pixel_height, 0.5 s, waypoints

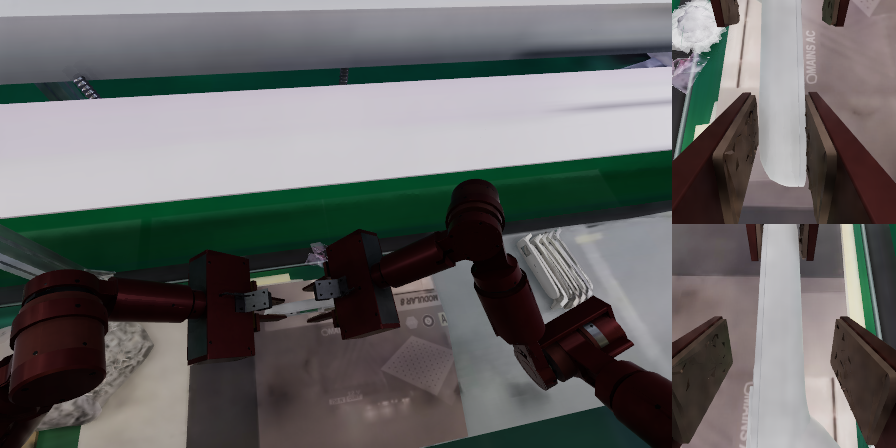R 8 538 117, -62 77 -11, -18 0 98, 44. L -56 541 106, 64 76 11, 18 -1 -98, 18. Base. Head -10 64. Camera 655, 7 89 44, 100 -8 0

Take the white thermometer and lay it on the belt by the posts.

R326298142500500500499 L275310114500500500482 B500500500
